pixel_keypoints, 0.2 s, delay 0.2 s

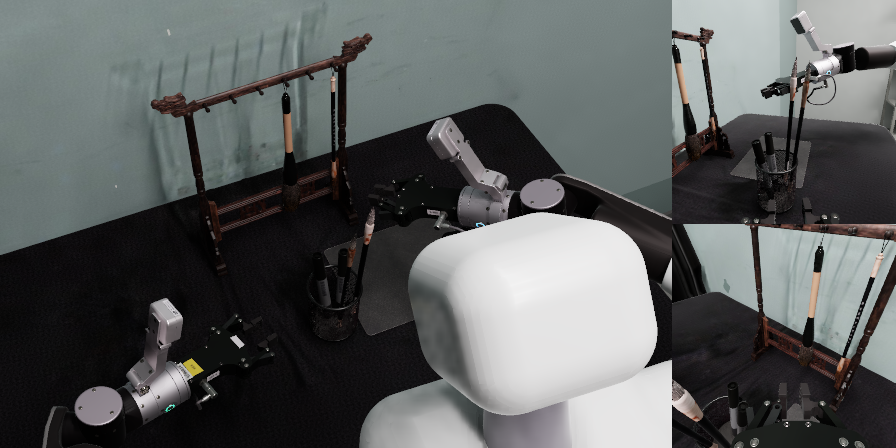R 66 -43 1298, -87 -12 48, 42 -70 57, 13. L -108 159 1236, 76 -38 53, 64 58 -50, 30. Camera 1179, -1 -64 -76

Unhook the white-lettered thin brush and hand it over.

R596440507524423516535406513 L356723500437683499415646501
